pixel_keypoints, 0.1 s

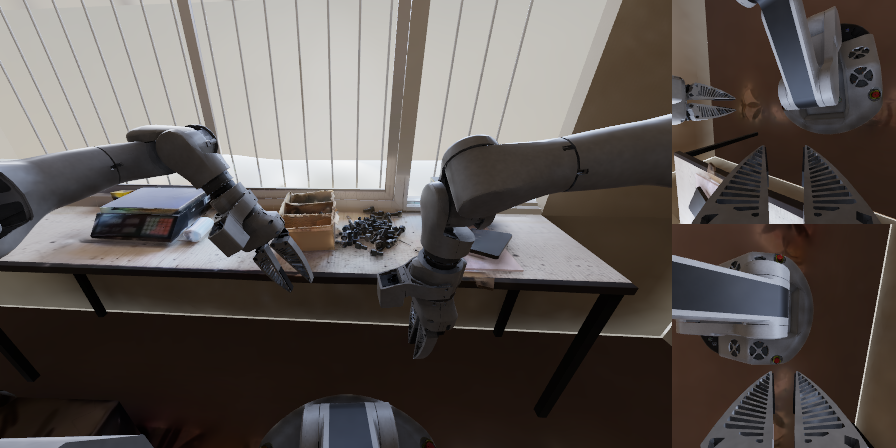R 167 254 564, 1 84 55, -6 -55 83, 27. L -83 123 592, 54 77 34, -83 43 34, 47. Base. Camera 565, -2 -88 -47

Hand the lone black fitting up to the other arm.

R590624500583696505576669496 B504500500
